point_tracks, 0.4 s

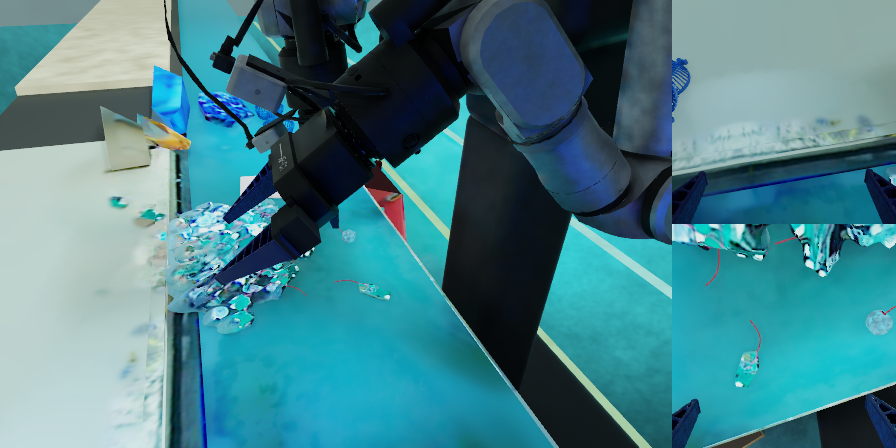R 6 -28 727, 9 87 48, 16 -49 85, 103. L -99 15 441, -80 57 19, -14 -48 87, 103. Camera 481, 0 -85 -52
0: (332.2, 128.7, 0.669)
1: (332.8, 225.6, 0.675)
2: (345.7, 187.8, 0.780)
10: (332.4, 162.4, 0.418)
11: (231.7, 210.2, 0.495)
12: (223.9, 279.7, 0.388)

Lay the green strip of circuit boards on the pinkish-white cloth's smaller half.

0: (361.3, 186.0, 0.661)
1: (350.6, 282.7, 0.670)
2: (388.7, 240.4, 0.760)
